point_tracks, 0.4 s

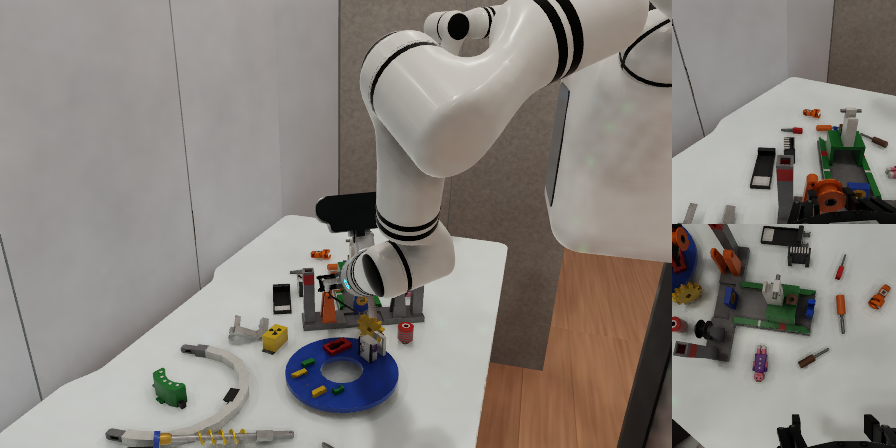R 166 -59 1083, -13 96 26, -29 -29 91, 62. L 4 96 858, -20 17 96, 97 -10 22, 29. Camera 515, 0 -93 -37
0: (426.3, 137.3, 1.051)
1: (425.1, 200.2, 1.045)
2: (408.2, 190.7, 1.120)
10: (355.8, 277.5, 0.742)
11: (352.9, 281.0, 0.863)
12: (323.8, 284.7, 0.852)

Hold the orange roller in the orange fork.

0: (426.3, 137.4, 1.051)
1: (425.1, 200.3, 1.046)
2: (408.2, 190.8, 1.120)
10: (344.0, 274.1, 0.768)
11: (339.5, 278.2, 0.887)
12: (327.8, 279.2, 0.884)
